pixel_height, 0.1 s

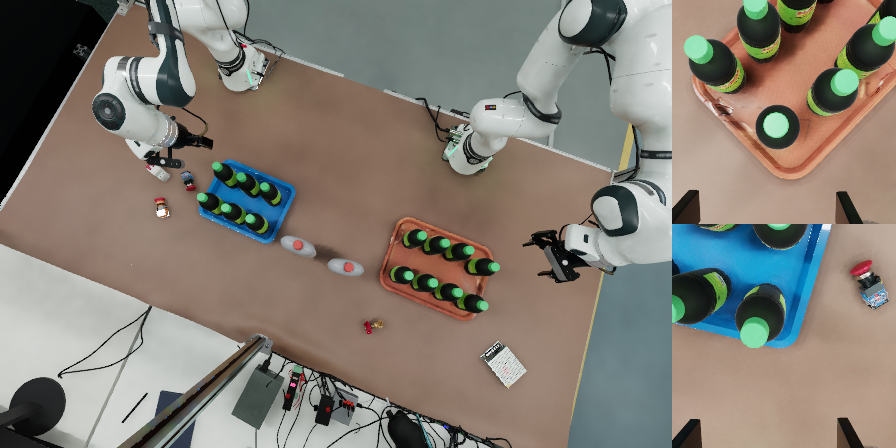R -438 889 411, 4 97 24, -99 0 13, 90. L 602 885 45, -20 98 -7, -39 -2 92, 90. Camera 1193, 1 99 17, 100 -1 0

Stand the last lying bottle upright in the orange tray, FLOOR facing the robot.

R197145303 L532258307499500500499
